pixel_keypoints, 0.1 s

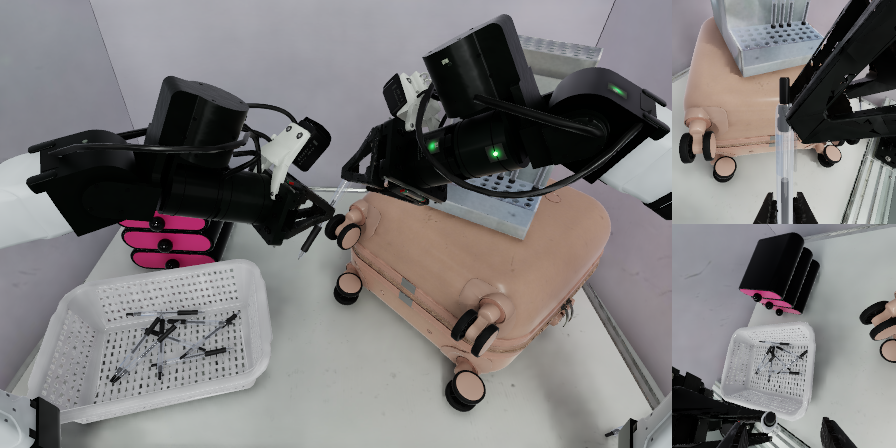R 33 -57 491, -67 11 73, 73 23 64, 40. L -17 -18 499, 77 10 62, 52 45 -72, 8. Camera 685, 2 -76 -65

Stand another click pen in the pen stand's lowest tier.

R598403517497427505533452512 L398459504490485510482475498
